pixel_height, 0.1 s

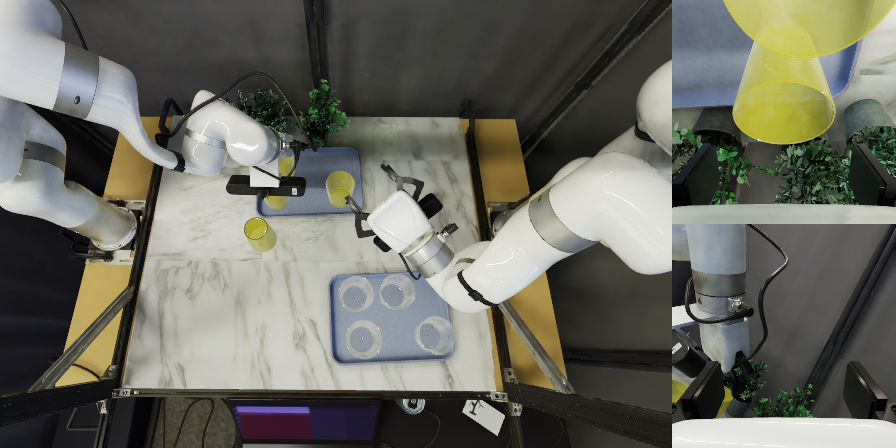R 57 612 308, -66 -26 71, 72 -46 51, 88. L -149 746 474, 1 85 52, -100 -1 3, 88. Camera 872, 0 94 33, 100 0 0

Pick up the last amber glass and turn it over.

R364181260500500500501 L278145130500499499501
